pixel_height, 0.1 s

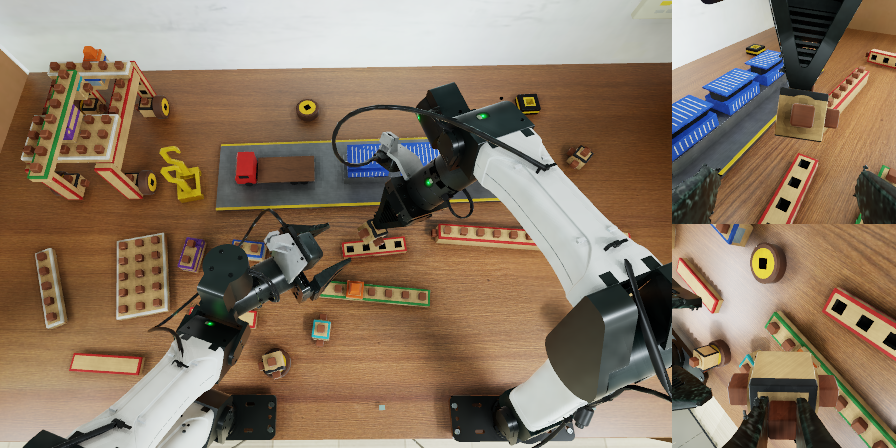R 68 608 240, -57 81 -16, 70 58 43, 13. L -13 620 200, 83 20 51, 52 2 -85, 66. Camera 785, -1 93 36, 100 1 0

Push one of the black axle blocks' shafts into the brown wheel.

R379220183499499504487 L341249157512510503499
